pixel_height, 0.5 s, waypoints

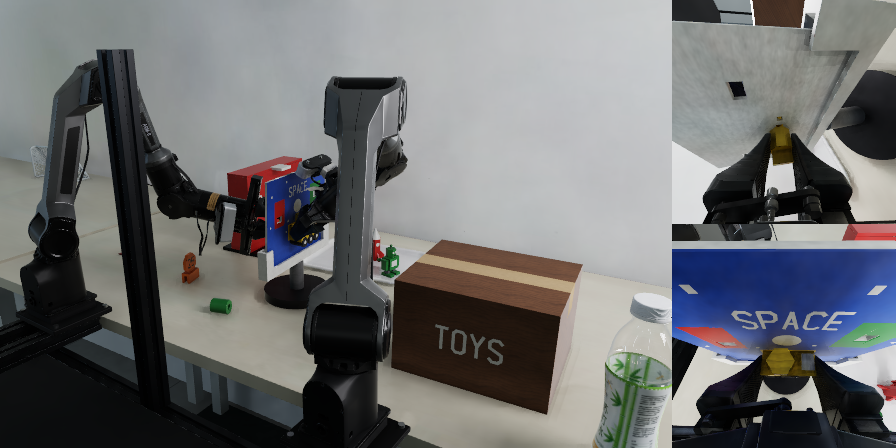R -57 346 1025, -64 68 35, 48 -1 88, 62. L -97 345 1046, 97 21 -7, -21 97 11, 27. Camera 491, 0 31 95, 100 0 0

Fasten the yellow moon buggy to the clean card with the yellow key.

R306228146499512500459 L285224147499512500496
